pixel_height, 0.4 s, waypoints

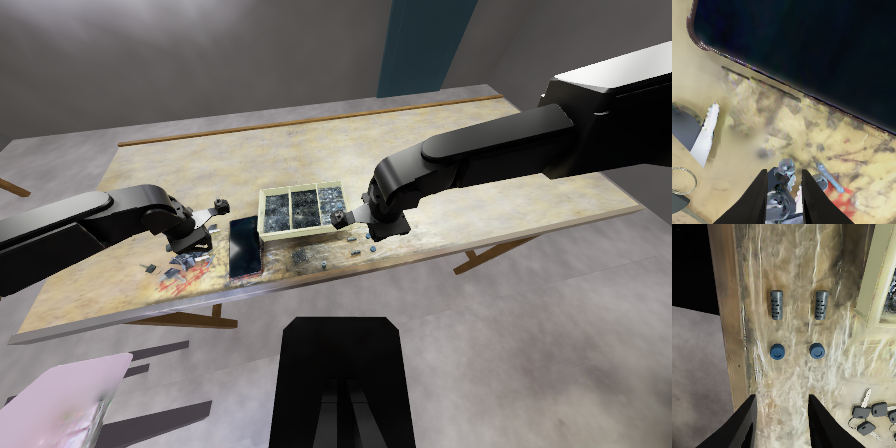R 93 386 203, -2 100 0, -23 -1 97, 31. L -338 449 200, -2 100 0, 65 1 -76, 20. Base. Camera 478, 0 86 51, 100 0 0

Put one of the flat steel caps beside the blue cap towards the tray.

R377233093500500499501 L207247025499500500501 B500500500
